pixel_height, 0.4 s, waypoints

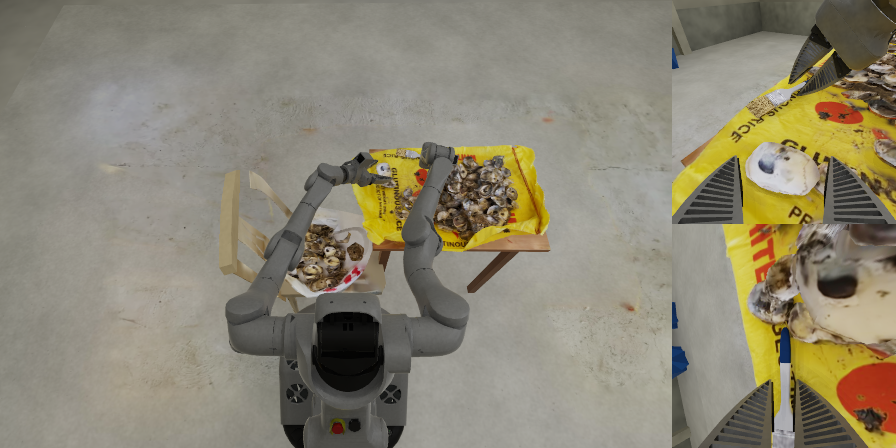R 357 1251 973, 6 79 61, -18 61 -77, 22. L 175 1241 892, 70 55 46, 54 3 -84, 91. Camera 1285, -1 89 46, 100 1 0

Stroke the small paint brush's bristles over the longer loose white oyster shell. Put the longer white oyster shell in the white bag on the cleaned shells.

R424156032499500499493 L382171043500500500498
